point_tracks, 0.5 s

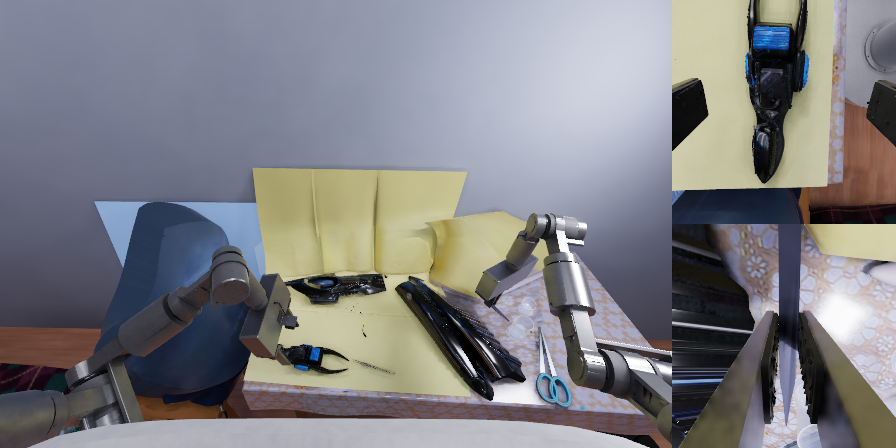R 477 240 897, 1 75 66, 88 -32 36, 10. L -120 303 748, 28 74 61, -10 65 -75, 94. Base. Camera 841, -1 -76 -65
0: (505.2, 277.1, 0.818)
1: (487.2, 303.7, 0.891)
2: (493.9, 299.7, 0.902)
10: (270.0, 316.1, 0.675)
11: (284.1, 364.3, 0.705)
12: (294.0, 321.8, 0.790)
base: (0.000, 0.000, 0.000)

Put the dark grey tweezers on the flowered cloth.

0: (501.5, 283.5, 0.835)
1: (485.3, 308.5, 0.910)
2: (489.7, 305.8, 0.917)
10: (269.9, 316.1, 0.675)
11: (284.1, 364.3, 0.705)
12: (294.1, 321.8, 0.790)
